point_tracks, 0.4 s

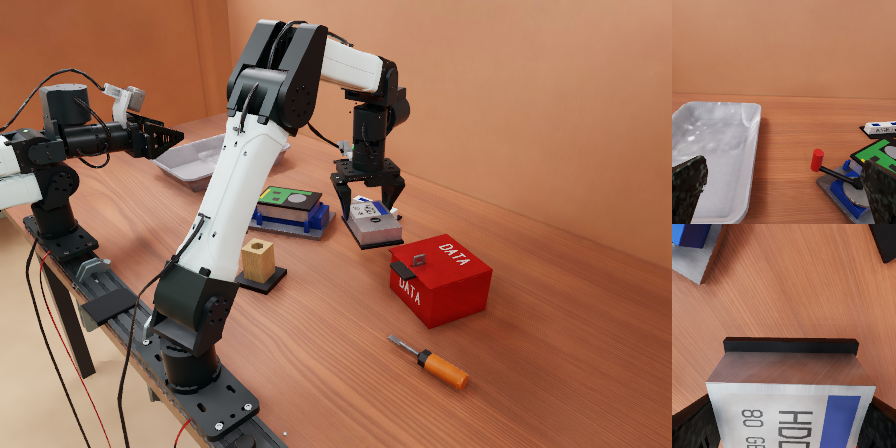R 56 -25 918, -1 88 47, 96 -12 24, 74. L -343 -190 1002, 76 -24 61, 65 35 -68, 91. Camera 521, 0 -87 -50
0: (368.5, 149.1, 0.861)
1: (341.6, 213.4, 0.906)
2: (389.5, 207.7, 0.929)
10: (105.4, 138.2, 0.930)
11: (178.8, 136.6, 0.965)
12: (156.1, 124.6, 1.040)

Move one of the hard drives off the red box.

0: (368.0, 165.2, 0.875)
1: (352.7, 226.2, 0.927)
2: (379.0, 222.8, 0.939)
10: (105.4, 138.1, 0.930)
11: (178.8, 136.6, 0.965)
12: (156.1, 124.6, 1.040)
